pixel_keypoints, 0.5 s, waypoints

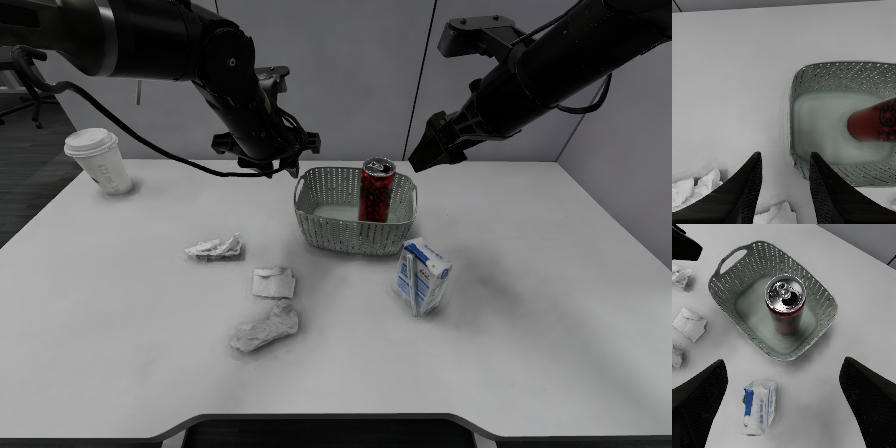R 135 -95 383, -39 28 88, 79 -40 47, 85. L -83 -86 470, 14 32 94, 99 3 -16, 35. Camera 426, 1 -72 -69

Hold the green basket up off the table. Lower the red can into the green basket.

done
